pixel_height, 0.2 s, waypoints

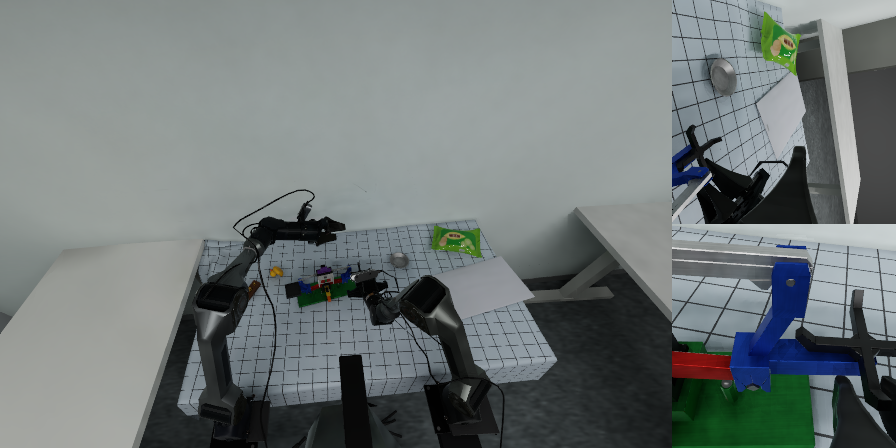R 73 896 510, -18 52 83, 97 -2 23, 17. L -16 673 561, 91 34 24, 39 -90 -19, 68. Camera 984, -2 75 66, 100 3 0

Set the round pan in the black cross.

R363281093500500500501 L337232311500500500499
